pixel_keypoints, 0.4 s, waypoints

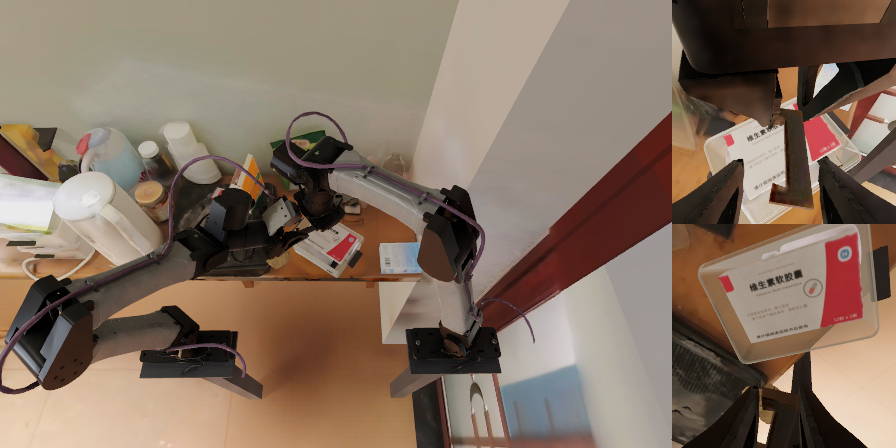R -40 -5 850, -6 41 91, 62 73 -29, 22. L -85 10 842, 78 -9 62, 43 80 -42, 40. Camera 922, 1 -50 -87

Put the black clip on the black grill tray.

R484459498480492495485500503 L415515494464513505461502485
